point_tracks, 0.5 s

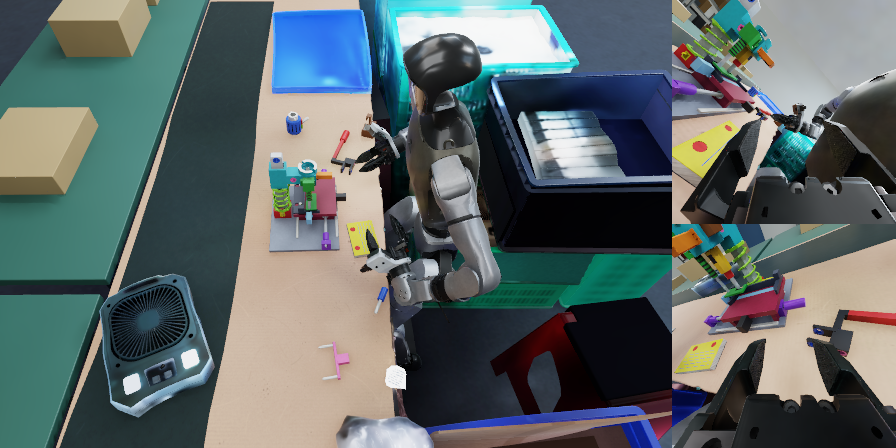R 70 -166 1263, -88 47 12, -17 -53 83, 51. L 105 4 1070, -35 -88 31, 69 -47 -55, 69. Camera 948, 0 -61 -79
0: (398.8, 144.8, 1.249)
1: (363.7, 170.8, 1.234)
2: (358.3, 160.4, 1.293)
10: (399.9, 271.7, 1.032)
11: (394.1, 216.9, 1.045)
12: (366.4, 234.4, 1.094)

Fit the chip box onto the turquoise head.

0: (405.3, 141.3, 1.261)
1: (369.0, 166.1, 1.255)
2: (365.2, 154.7, 1.313)
10: (399.9, 271.7, 1.032)
11: (394.3, 216.8, 1.045)
12: (366.3, 234.5, 1.094)
